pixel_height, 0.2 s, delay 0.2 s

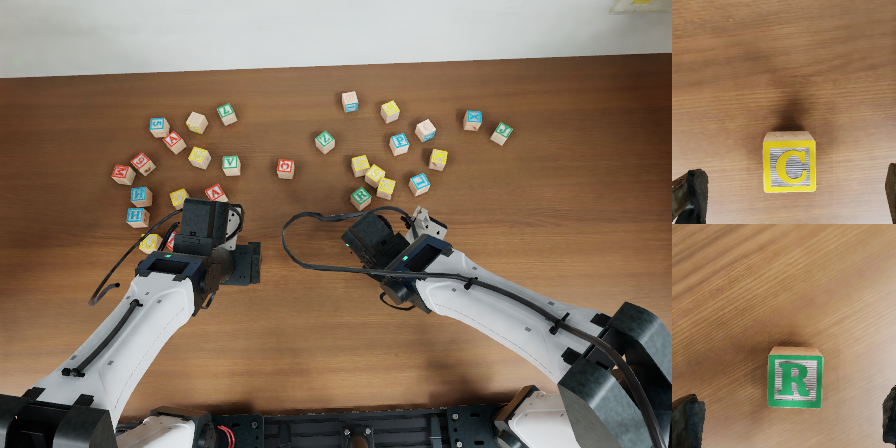R 116 735 199, 14 93 33, 87 4 -49, 80. L -185 735 215, 1 93 36, 100 0 -3, 80. Camera 793, -1 93 36, 100 1 0

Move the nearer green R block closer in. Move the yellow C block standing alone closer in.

R405269018493500494499 L241262014492499501499
